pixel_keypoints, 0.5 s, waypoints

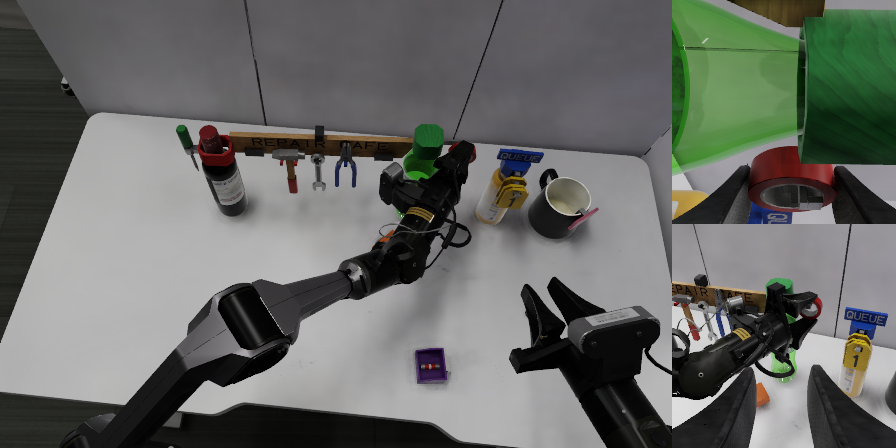R 241 81 622, -26 -70 67, 97 -20 16, 26. L 204 -107 872, 53 -75 39, -1 -46 -89, 43. Camera 938, 0 -46 -89

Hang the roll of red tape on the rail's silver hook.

R767742499686611499726596500 L589484504628381497619422511
